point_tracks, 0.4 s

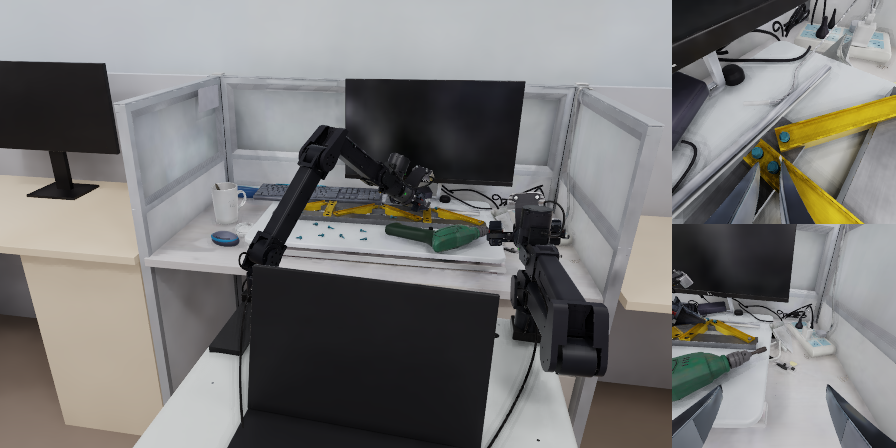R 456 6 1232, 20 -27 94, 98 -2 -22, 88. L 277 -55 1568, 71 34 62, 52 35 -78, 17. Camera 593, 1 -92 -39
0: (528.4, 241.1, 1.120)
1: (497.9, 226.6, 1.244)
2: (544.0, 225.8, 1.221)
10: (400.3, 191.9, 1.493)
11: (428.1, 208.2, 1.554)
12: (420.4, 204.5, 1.582)

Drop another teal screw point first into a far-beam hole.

10: (394.7, 175.8, 1.444)
11: (419.3, 200.6, 1.503)
12: (411.5, 195.1, 1.536)
